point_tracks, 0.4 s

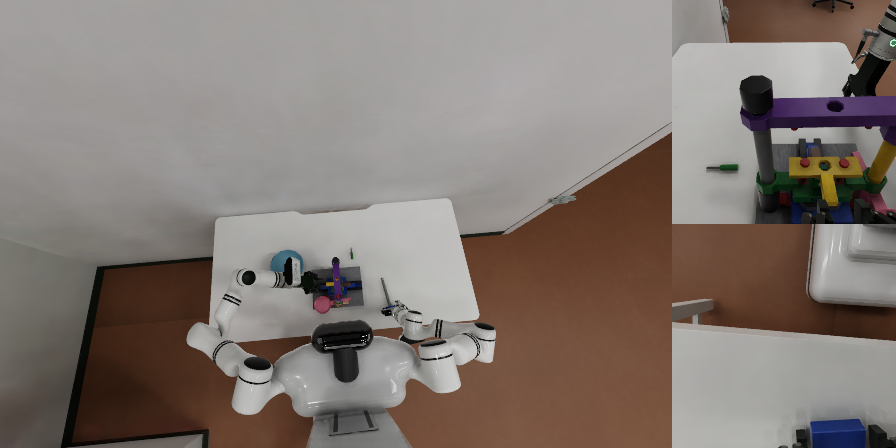R 245 375 1325, -4 13 99, -97 22 -7, 55. L -70 241 1217, 73 19 66, 8 93 -36, 25. Camera 1396, -1 -36 -93
0: (398.0, 313.2, 1.206)
1: (399.5, 306.7, 1.328)
2: (383.2, 310.8, 1.323)
10: (294.6, 281.3, 1.138)
11: (319.1, 288.9, 1.209)
12: (318.4, 277.8, 1.225)

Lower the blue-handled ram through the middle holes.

0: (397.6, 313.1, 1.210)
1: (399.2, 306.6, 1.332)
2: (382.8, 310.7, 1.327)
10: (294.6, 281.3, 1.138)
11: (319.1, 289.0, 1.209)
12: (318.4, 277.6, 1.226)
